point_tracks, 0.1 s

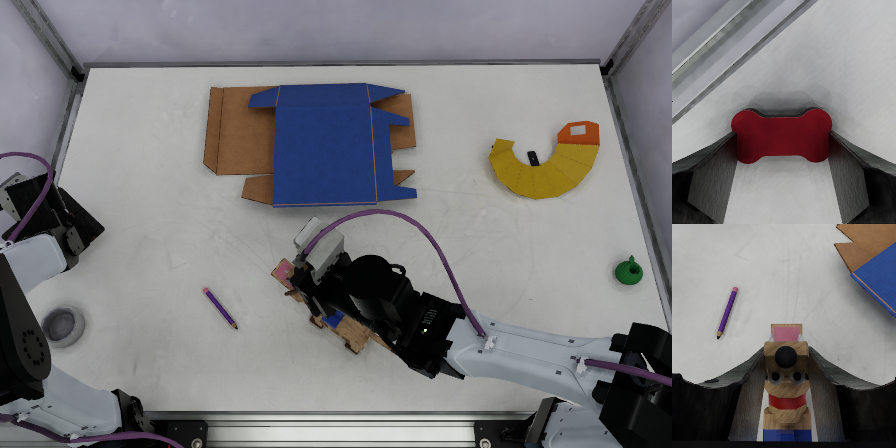R -56 71 768, -76 -36 54, 59 -73 34, 32. L -485 33 927, -52 -10 85, 64 -70 32, 67. Camera 869, -1 -42 -91
0: (361.7, 307.7, 0.703)
1: (287.8, 285.0, 0.759)
2: (309.0, 258.6, 0.776)
10: (74.3, 251.8, 0.825)
11: (87.4, 225.6, 0.941)
12: (48.7, 259.5, 0.913)

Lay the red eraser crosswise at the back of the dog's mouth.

0: (361.7, 307.6, 0.703)
1: (289.1, 283.3, 0.760)
2: (307.8, 260.0, 0.775)
10: (75.1, 251.0, 0.816)
11: (86.7, 226.1, 0.931)
12: (50.8, 257.5, 0.905)
